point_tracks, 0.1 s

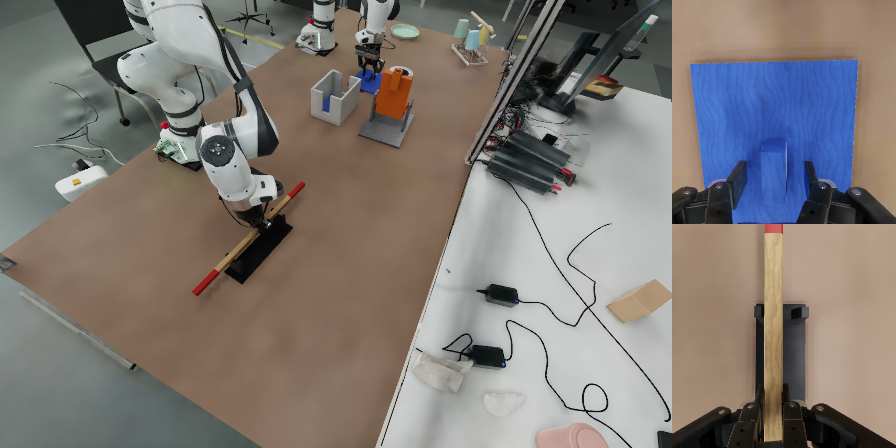R -233 14 916, 2 45 89, 86 45 -25, 17. L 173 -773 1575, -6 57 82, -88 -42 23, 57. Camera 861, 7 -57 -82
0: (248.3, 209.0, 0.809)
1: (254.5, 225.9, 0.920)
2: (264.1, 231.4, 0.911)
10: (372.7, 52.1, 1.477)
11: (362.5, 73.8, 1.584)
12: (375.7, 78.2, 1.567)

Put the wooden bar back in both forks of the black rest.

0: (249.1, 213.4, 0.811)
1: (257.3, 231.4, 0.920)
2: (262.6, 234.5, 0.915)
10: (372.9, 52.6, 1.478)
11: (362.5, 74.2, 1.585)
12: (375.8, 78.7, 1.568)
